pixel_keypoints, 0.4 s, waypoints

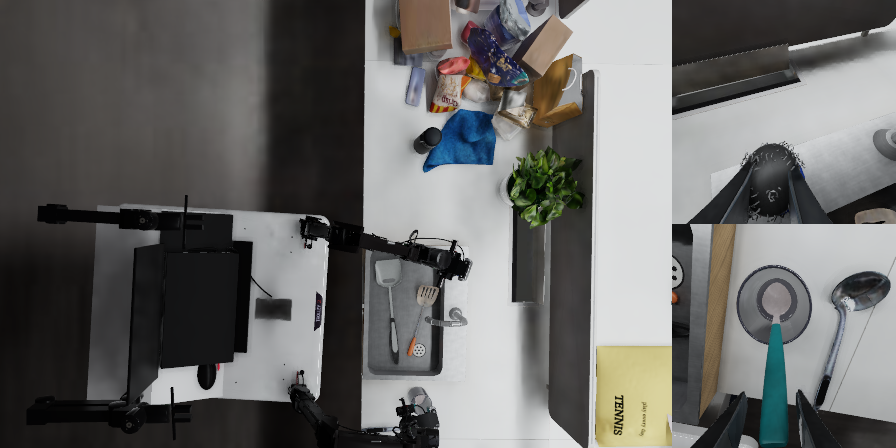R 244 653 1853, 9 -4 100, 24 97 2, 39. L 434 156 1855, 81 29 51, -35 94 1, 26. Camera 2000, 1 1 -100

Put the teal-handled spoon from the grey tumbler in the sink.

R575800512571765511576794511 L601553500624572500627563500
